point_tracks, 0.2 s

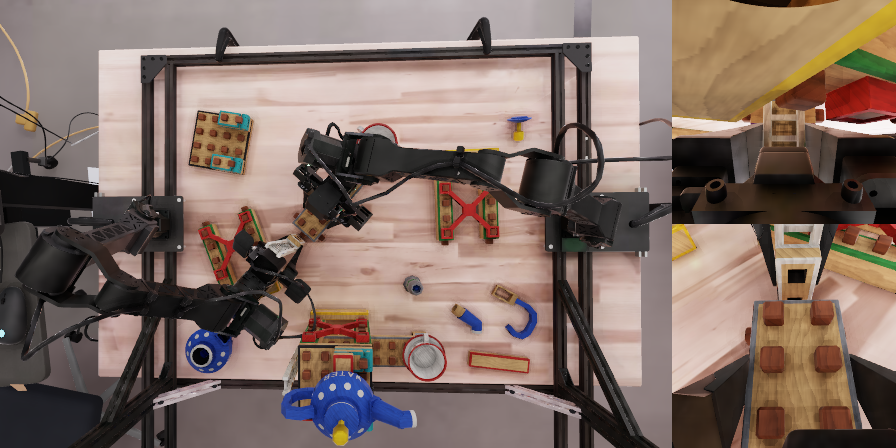R -37 -20 810, -43 54 73, -75 -66 4, 63. L -94 45 815, 56 -62 55, -76 -65 4, 31. Camera 850, -5 0 -100
0: (343.7, 179.8, 0.723)
1: (333.5, 227.2, 0.808)
2: (304.6, 201.8, 0.812)
10: (255.2, 283.7, 0.749)
11: (283.8, 237.0, 0.816)
12: (301.6, 252.3, 0.814)

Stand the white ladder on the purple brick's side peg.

0: (343.7, 179.8, 0.723)
1: (331.0, 225.0, 0.809)
2: (307.0, 204.0, 0.812)
10: (255.5, 282.7, 0.751)
11: (287.2, 238.7, 0.818)
12: (299.5, 249.7, 0.816)
